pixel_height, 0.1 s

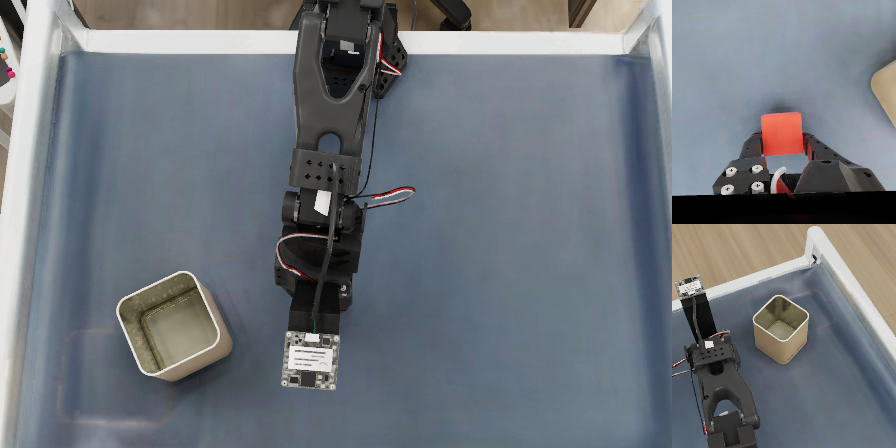R -15 681 113, -5 96 -27, -99 -2 11, 28. Camera 713, 0 96 26, 100 0 0

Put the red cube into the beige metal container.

R304296077494500502472
